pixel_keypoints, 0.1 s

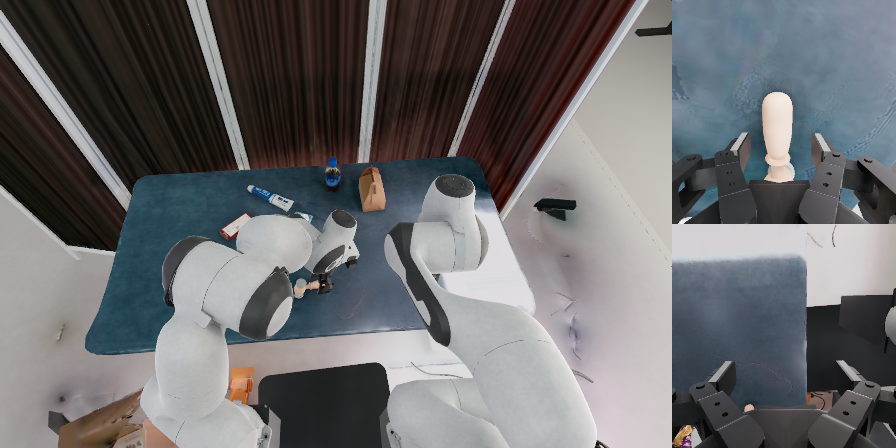R 220 110 948, 1 56 83, 5 83 -56, 85. L -60 191 1208, -25 63 74, 36 77 -53, 55. Camera 1151, 0 -56 -83

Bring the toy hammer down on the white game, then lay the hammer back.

L490557503487604501478571505
